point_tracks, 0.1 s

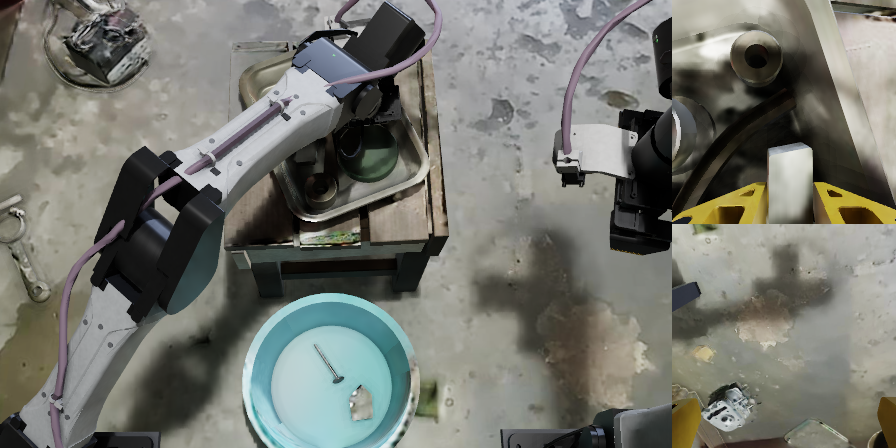R 321 -33 758, 1 33 94, 20 -93 32, 91. L 37 -166 932, 11 -11 99, 99 -11 -12, 20. Camera 1201, 0 -32 -95
0: (675.3, 147.4, 0.645)
1: (622.0, 241.2, 0.741)
2: (628.3, 149.7, 0.776)
10: (356.2, 96.1, 0.813)
11: (377.9, 100.6, 0.929)
12: (348.5, 104.6, 0.934)

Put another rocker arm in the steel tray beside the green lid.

0: (675.3, 147.4, 0.645)
1: (622.1, 241.2, 0.741)
2: (628.3, 149.7, 0.776)
10: (356.8, 94.1, 0.809)
11: (371.9, 98.6, 0.926)
12: (357.4, 100.6, 0.929)
